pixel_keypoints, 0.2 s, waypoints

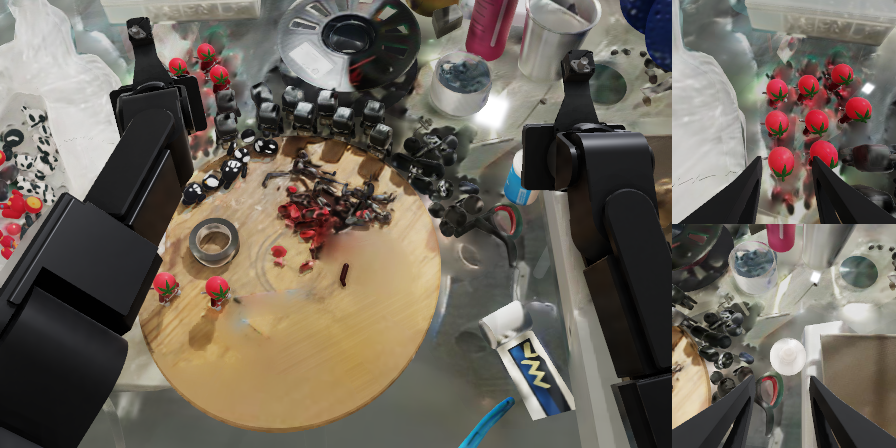R 240 -82 834, -3 -17 99, 100 -2 2, 41. L -224 -156 945, -19 -26 95, 97 -21 13, 38. Camera 820, 0 -50 -86

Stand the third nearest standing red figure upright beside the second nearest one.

R748405501681393501738391501 L319329507346308507298323506
